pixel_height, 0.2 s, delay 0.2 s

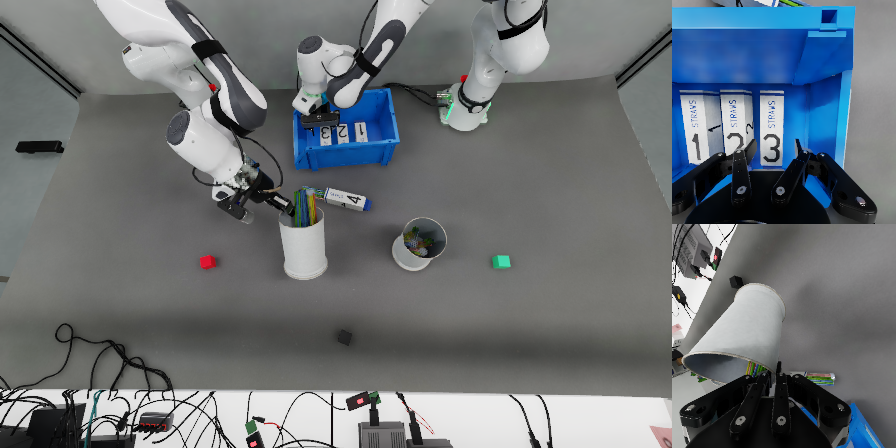R -160 713 296, 44 89 -14, -74 44 50, 9. L -86 864 691, 1 100 -2, -100 1 -8, 67. Camera 941, -4 94 34, 100 4 0

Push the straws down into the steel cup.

R290212227500500500492 L323125177502542500499
